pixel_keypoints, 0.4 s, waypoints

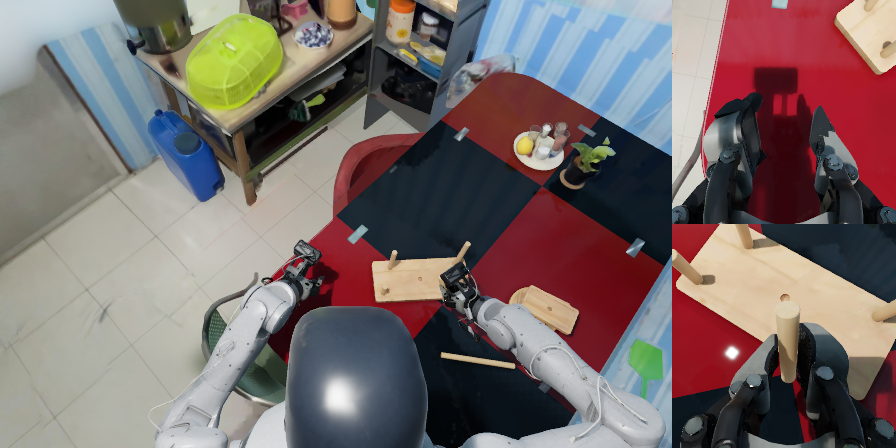R 315 182 1260, -46 -27 84, 82 -50 28, 14. L -61 143 1204, 40 -21 89, 83 49 -26, 36. Camera 1300, 1 -48 -88

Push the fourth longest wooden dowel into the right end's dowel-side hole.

R645612526616579522621574518 L457598500485583501471570500
